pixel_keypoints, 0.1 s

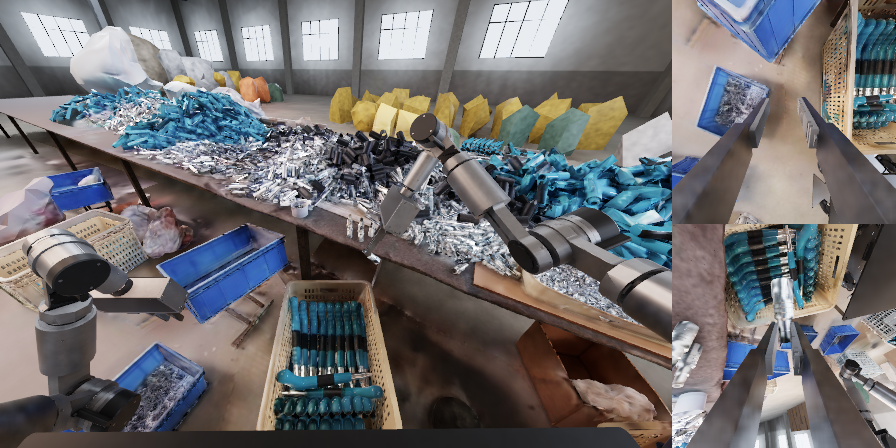R 89 70 608, -45 81 37, -10 37 -92, 11. L -403 229 556, -1 64 77, 100 0 1, 27. Base. Camera 448, 1 -83 -56

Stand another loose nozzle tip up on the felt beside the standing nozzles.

R554482508524531487525536503 L306611500348639500326639500 B500500500
